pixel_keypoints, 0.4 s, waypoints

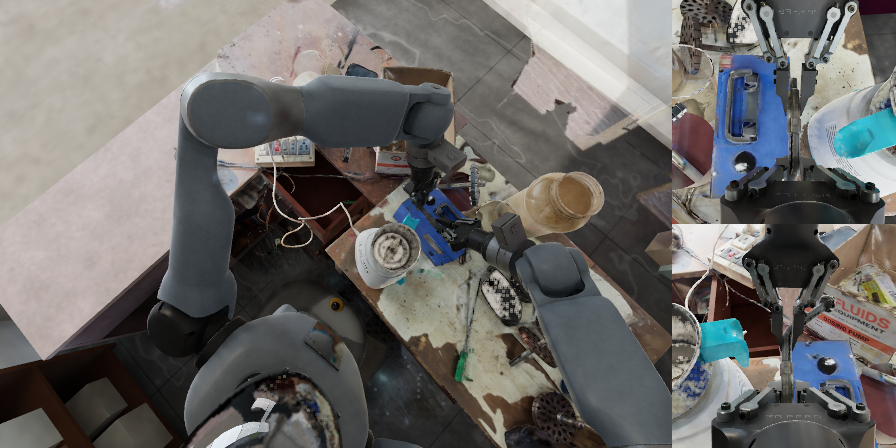R 256 -3 779, -39 -28 88, 80 -58 17, 14. L 221 -46 798, 19 53 83, -80 57 -18, 12. Camera 1000, 0 -21 -98

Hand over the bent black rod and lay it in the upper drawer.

R635521499591508497605491502 L585430500580477501587471498
